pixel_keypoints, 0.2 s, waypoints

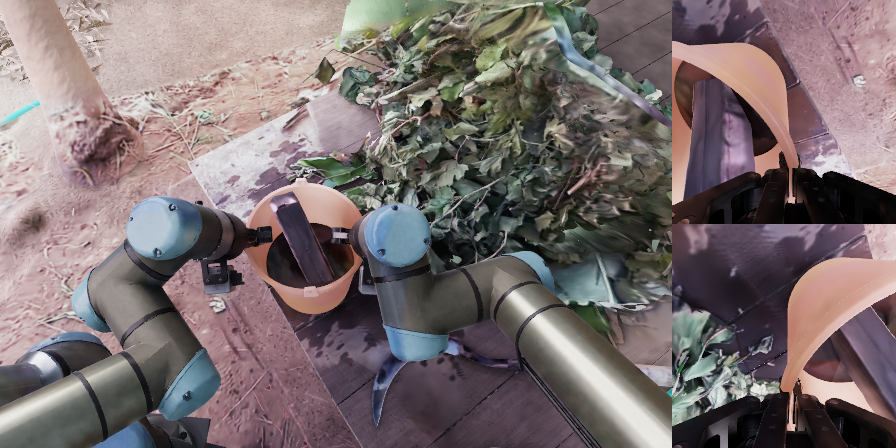R 47 26 866, -10 4 99, -99 -6 -10, 4. L -155 30 856, 17 8 98, -98 12 16, 4. Camera 949, 3 -47 -88

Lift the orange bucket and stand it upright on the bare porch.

R548519500539520500529520500 L404516497424522497433520498
